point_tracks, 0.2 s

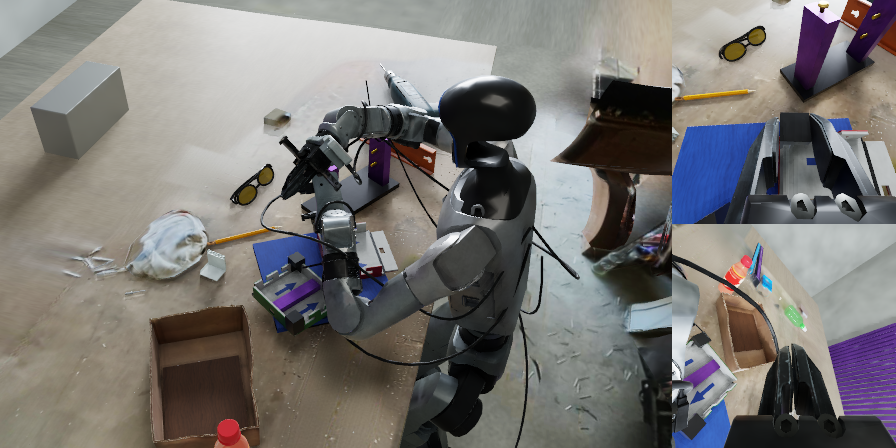R -82 -50 1185, -55 74 -40, -64 -67 -36, 0. L -25 -16 1406, -17 -14 98, 98 -14 15, 24. Camera 1047, 0 -75 -66
0: (326.6, 144.3, 1.232)
1: (290.8, 198.3, 1.188)
2: (282.7, 190.0, 1.181)
10: (333.0, 224.4, 1.289)
11: (334.1, 214.5, 1.410)
12: (312.3, 217.5, 1.403)

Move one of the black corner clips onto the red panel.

0: (326.6, 144.4, 1.233)
1: (290.8, 198.3, 1.188)
2: (282.7, 190.0, 1.181)
10: (329.6, 226.5, 1.296)
11: (324.2, 216.9, 1.414)
12: (314.3, 218.4, 1.411)
